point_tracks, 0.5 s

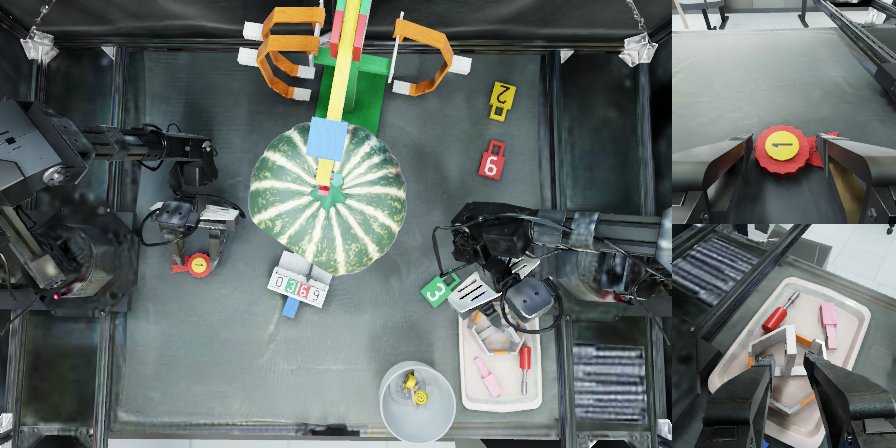R 290 165 744, 44 78 44, -85 52 -7, 22. L -261 73 833, -11 94 34, -99 -12 0, 51. Camera 853, 0 -9 -100
0: (487.1, 269.6, 0.691)
1: (517.9, 315.1, 0.745)
2: (497.4, 328.4, 0.743)
10: (198.5, 202.1, 0.793)
11: (179.4, 260.2, 0.833)
12: (216.5, 264.7, 0.833)

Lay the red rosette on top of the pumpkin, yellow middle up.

0: (489.8, 269.7, 0.694)
1: (523.0, 315.4, 0.745)
2: (501.5, 328.9, 0.743)
10: (189.7, 199.7, 0.752)
11: (174.3, 261.2, 0.794)
12: (204.7, 265.1, 0.793)
